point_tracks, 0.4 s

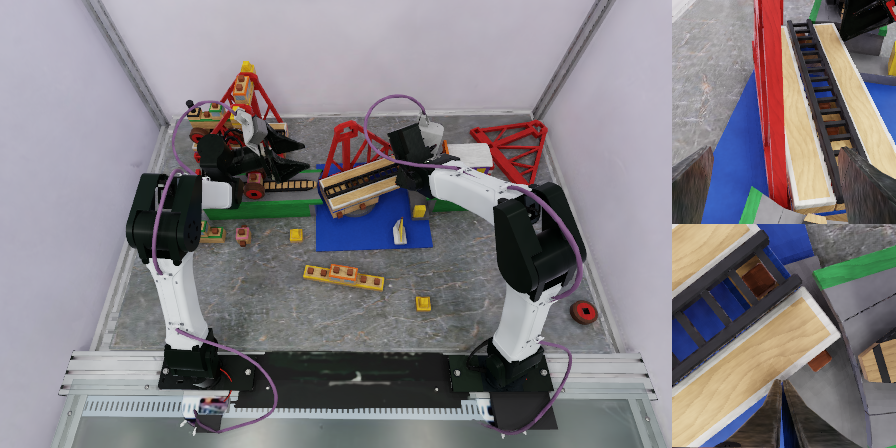R 192 -117 937, 21 -28 94, 96 26 -14, 0. L -82 -165 881, 96 -27 2, 25 84 -48, 60. Camera 850, -3 -49 -87
0: (411.1, 186.6, 0.824)
1: (408.2, 176.8, 0.938)
2: (416.0, 178.7, 0.935)
10: (252.7, 168.2, 0.879)
11: (305.1, 167.5, 0.862)
12: (298.3, 142.2, 0.900)

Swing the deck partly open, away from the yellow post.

0: (401.4, 170.4, 0.859)
1: (399.6, 164.3, 0.974)
2: (407.1, 165.7, 0.971)
10: (252.7, 168.2, 0.879)
11: (305.1, 167.6, 0.862)
12: (298.2, 142.0, 0.900)
